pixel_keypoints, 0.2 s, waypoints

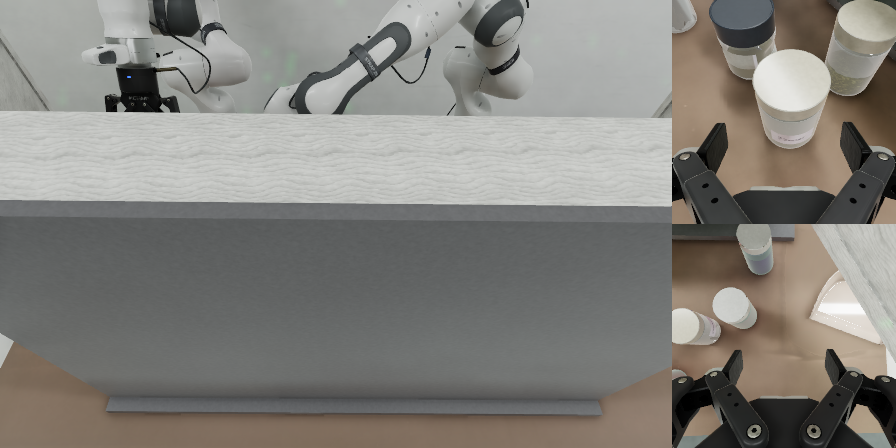R -417 -178 890, -3 90 43, -100 -2 -2, 87. L 91 -39 971, 68 69 25, -51 69 -52, 88. Camera 879, 1 -60 -80

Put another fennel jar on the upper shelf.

R305296504341379502290378504 L505426492529501491549458492
